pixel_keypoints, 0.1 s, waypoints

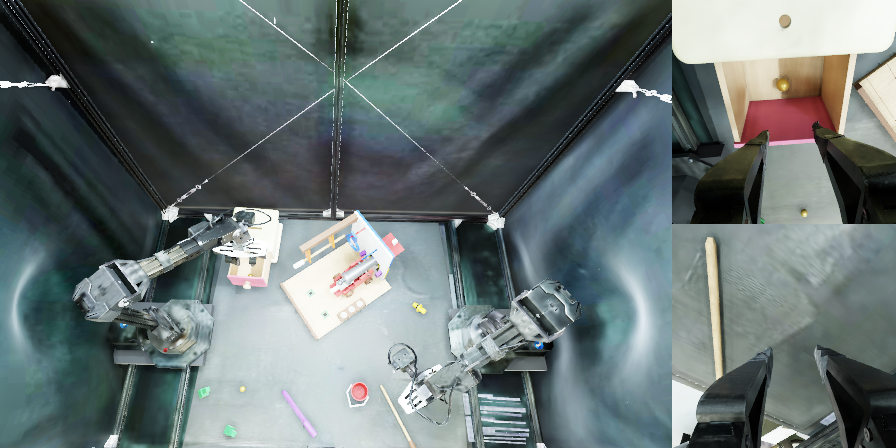R 233 485 1089, -1 46 89, 81 -51 28, 33. L -280 122 1174, -3 48 87, 100 8 -1, 33. Camera 1248, 2 -44 -90

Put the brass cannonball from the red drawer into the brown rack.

R589748499572762499588742501 L402535500420561500400558500
